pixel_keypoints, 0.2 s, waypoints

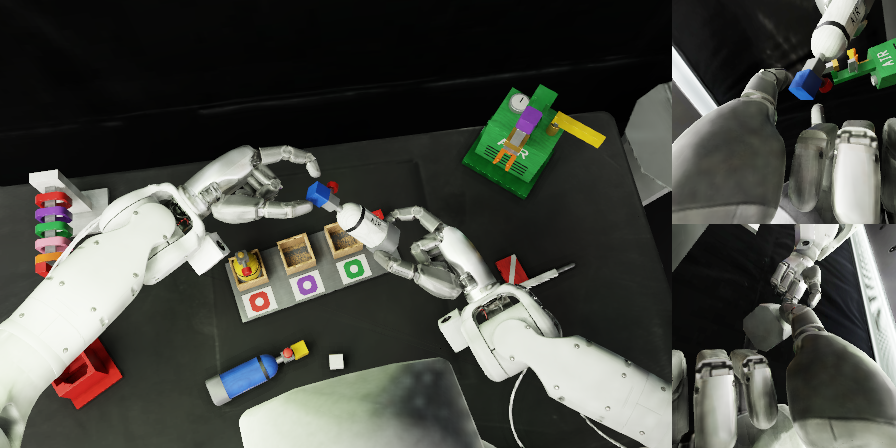R 69 26 869, -98 -12 17, -20 79 -58, 40, tips -55 -70 201, -52 -120 200, -27 -76 100, -7 -79 93, 14 -82 85. L -38 -43 810, 97 23 3, 17 -79 59, 44, tips -49 69 197, -49 124 198, -26 77 98, -6 78 94, 16 80 88. Camera 1028, 0 -33 -94

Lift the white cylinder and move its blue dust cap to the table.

R634543500550518487547535513i500500500 L391424500484430500476481503
